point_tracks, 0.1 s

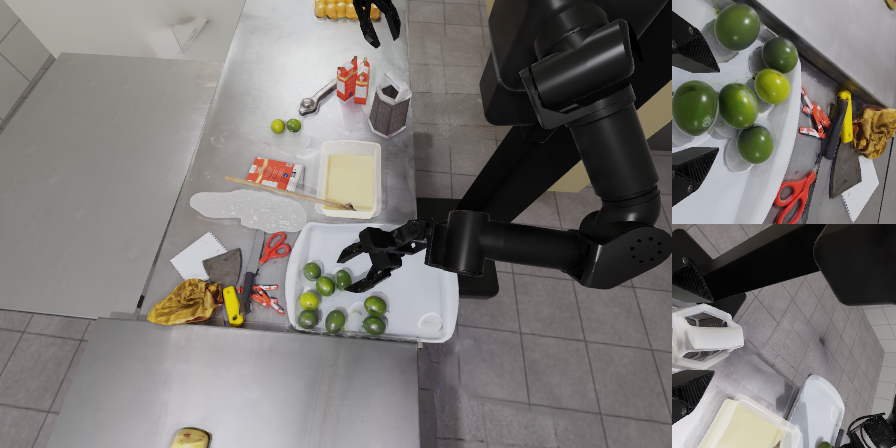R 148 -532 905, 42 86 28, -85 48 -22, 62. L 22 134 813, -68 47 57, -25 -87 42, 69. Camera 857, -1 -44 -90
0: (370.8, -3.0, 0.871)
1: (398.0, 36.2, 0.914)
2: (375.3, 46.2, 0.896)
10: (379.2, 256.3, 0.745)
11: (340.1, 259.5, 0.832)
12: (349.1, 291.5, 0.794)

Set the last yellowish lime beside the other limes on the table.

0: (370.7, -3.0, 0.871)
1: (398.0, 36.2, 0.914)
2: (375.2, 46.1, 0.896)
10: (379.1, 256.0, 0.739)
11: (339.7, 259.3, 0.826)
12: (348.6, 291.6, 0.788)
